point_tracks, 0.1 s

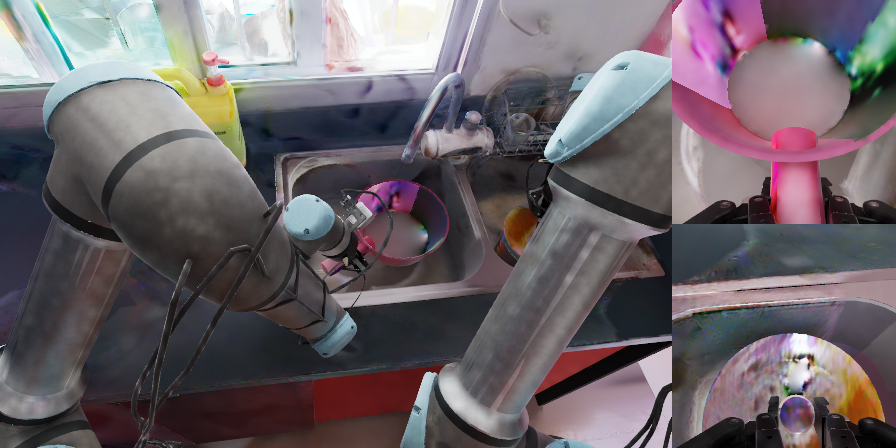R 470 5 982, -3 85 53, -100 0 -4, 32. L 44 75 1009, 30 29 91, 60 68 -41, 37. Camera 954, 3 -54 -84
0: (565.0, 177.3, 0.918)
1: (560.1, 226.2, 0.983)
2: (537.3, 226.2, 0.980)
10: (340.0, 243.8, 0.900)
11: (363.2, 266.0, 0.997)
12: (347.7, 248.1, 1.021)

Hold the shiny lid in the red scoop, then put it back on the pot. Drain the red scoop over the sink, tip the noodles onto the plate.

0: (564.2, 179.5, 0.921)
1: (552.5, 228.2, 0.985)
2: (543.7, 228.2, 0.985)
10: (340.5, 244.6, 0.902)
11: (358.5, 260.6, 1.007)
12: (353.1, 254.4, 1.016)
